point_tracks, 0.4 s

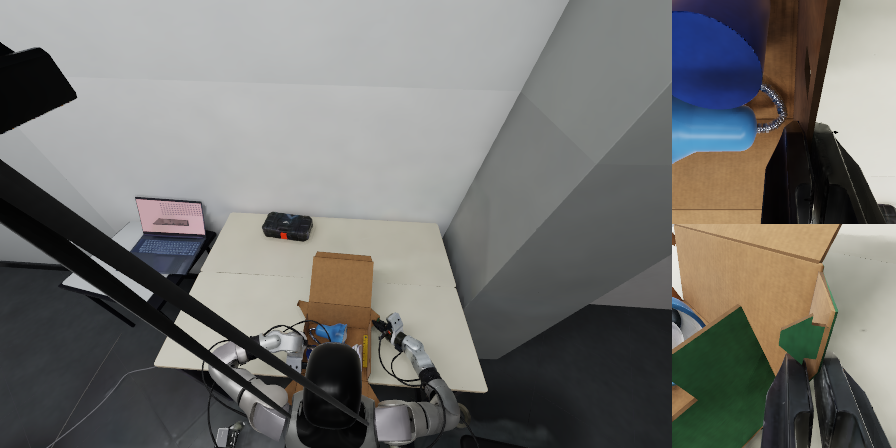R 152 378 985, -67 -29 68, 74 -32 59, 5. L -121 418 907, 2 40 92, -99 -8 6, 2. Camera 1034, 0 -69 -72
0: (401.2, 339.8, 0.903)
1: (372.9, 323.0, 0.977)
2: (377.1, 319.5, 0.992)
10: (296.6, 341.5, 0.797)
11: (299.1, 340.2, 0.908)
12: (305.3, 340.9, 0.907)

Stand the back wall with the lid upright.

0: (400.4, 349.7, 0.896)
1: (372.7, 330.6, 0.971)
2: (376.1, 327.1, 0.981)
10: (296.5, 340.9, 0.798)
11: (298.9, 339.8, 0.908)
12: (304.5, 340.4, 0.907)
